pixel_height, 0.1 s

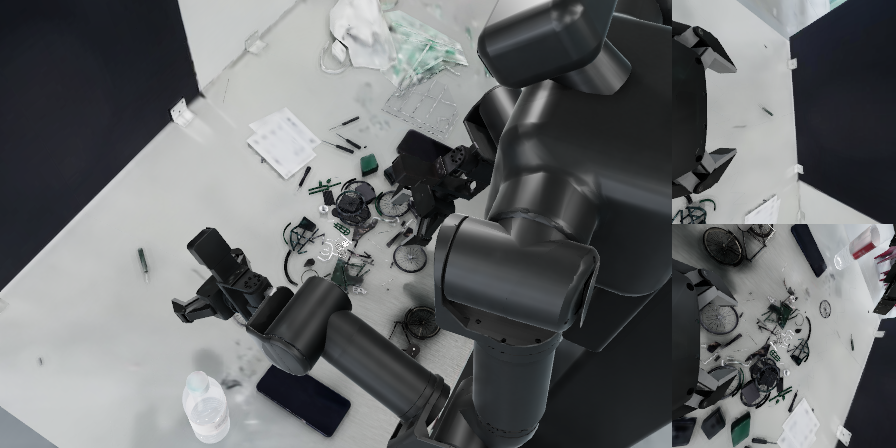R 122 1002 655, -56 82 -7, -17 -2 99, 92. L -240 935 501, -67 55 50, 60 1 80, 107. Camera 1071, 0 84 55, 100 0 0

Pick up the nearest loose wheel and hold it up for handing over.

R403232067499497497499
